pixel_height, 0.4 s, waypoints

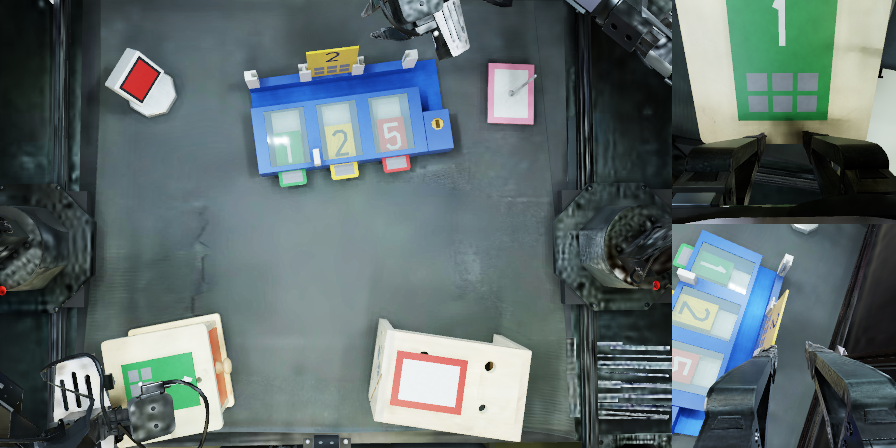R 63 651 291, -70 71 -8, -40 -30 87, 21. L -297 732 -207, 0 100 0, 18 0 -98, 30. Camera 853, 2 100 5, 100 -2 0

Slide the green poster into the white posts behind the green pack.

R374023202500500500501 L119397118499499499501
